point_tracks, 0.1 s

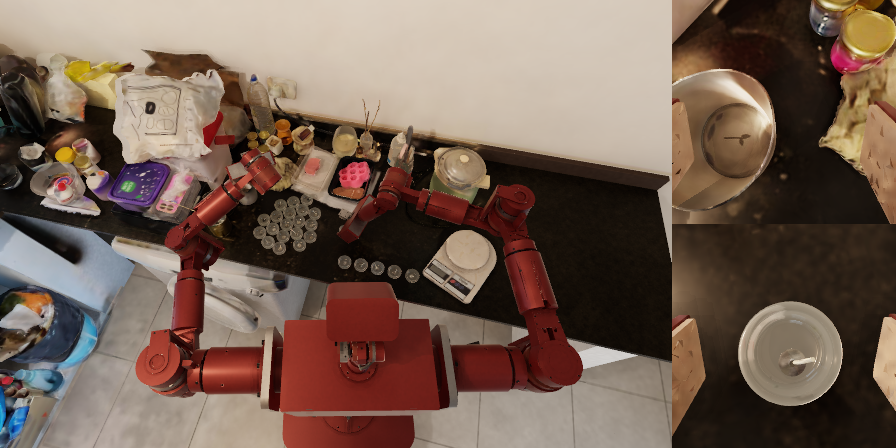R 33 10 1235, -35 25 90, 50 -76 41, 57. L -277 -172 1236, -21 -1 98, 91 -37 19, 57. Camera 1137, -1 -48 -88
0: (361.1, 217.5, 1.127)
1: (340.1, 236.2, 1.219)
2: (351.7, 218.2, 1.250)
10: (251.3, 166.4, 1.119)
11: (262.6, 167.6, 1.244)
12: (240.3, 175.7, 1.229)

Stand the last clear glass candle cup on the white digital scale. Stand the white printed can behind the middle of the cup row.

0: (360.9, 220.4, 1.141)
1: (340.1, 238.7, 1.234)
2: (351.6, 220.7, 1.265)
10: (251.3, 166.4, 1.119)
11: (262.5, 167.6, 1.244)
12: (240.5, 175.6, 1.229)
